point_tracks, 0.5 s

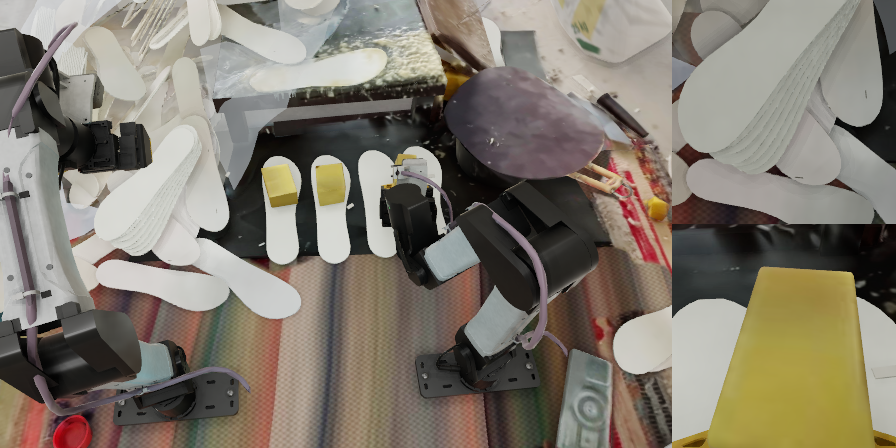R 131 -68 989, 3 -58 81, 100 -2 -4, 38. L -333 -95 731, -3 5 100, 99 -11 3, 94. Camera 893, -1 -51 -86
0: (410.0, 225.5, 0.892)
1: (389.0, 189.2, 0.990)
2: (419.5, 188.6, 0.988)
10: (59.3, 139.2, 0.612)
11: (142.4, 153.1, 0.733)
12: (61.9, 161.8, 0.729)

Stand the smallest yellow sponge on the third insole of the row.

0: (390.6, 218.8, 0.926)
1: (369.2, 182.4, 1.020)
2: (397.0, 180.9, 1.020)
10: (59.4, 139.3, 0.612)
11: (142.5, 153.1, 0.733)
12: (61.8, 161.9, 0.729)
